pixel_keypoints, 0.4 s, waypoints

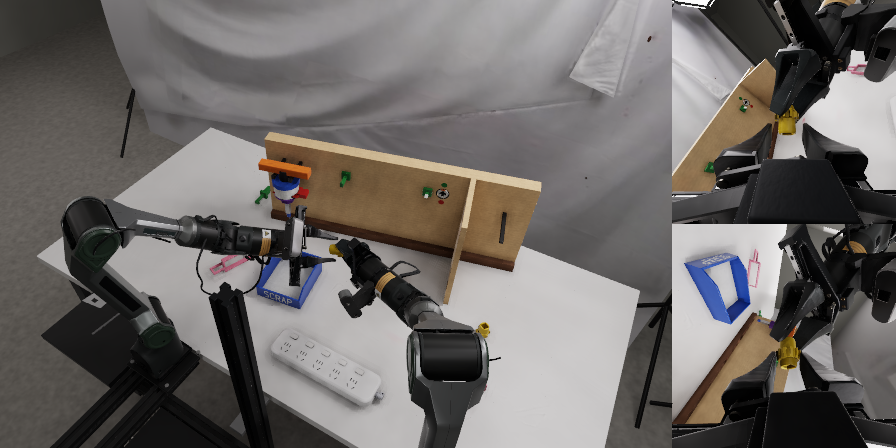R 19 56 1072, -58 -46 68, -32 -63 -70, 31. L -14 52 1084, 93 12 34, -8 99 -12, 40. Camera 1018, 0 -71 -70

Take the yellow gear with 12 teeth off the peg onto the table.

R546586500511544490507536510 L438528500493545502494530498
